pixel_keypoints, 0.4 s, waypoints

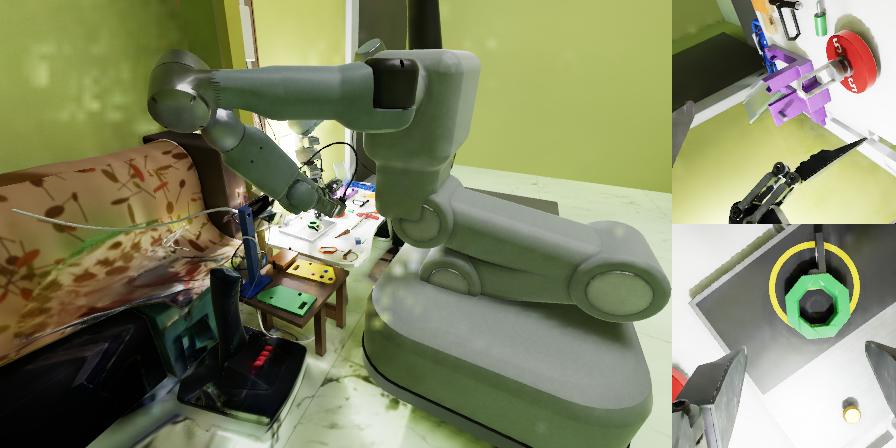R -83 -70 1173, 12 96 24, -90 20 -38, 59. L -2 -80 1090, 32 -2 95, -47 86 18, 101. Camera 567, -1 -89 -46

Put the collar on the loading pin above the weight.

R470427494483473495467479495 L487462500
